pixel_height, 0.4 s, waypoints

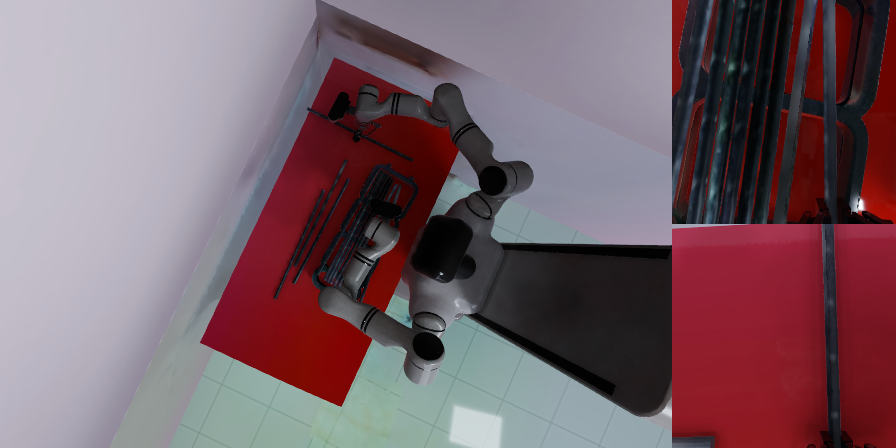R 88 1316 388, 0 100 -1, 45 0 89, 11. L 162 1264 0, 15 99 -6, 93 -16 -33, 13. Camera 1326, 0 100 4, 100 0 0

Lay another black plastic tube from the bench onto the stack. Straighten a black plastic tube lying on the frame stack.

R360134010500500500489 L382239062501499500487
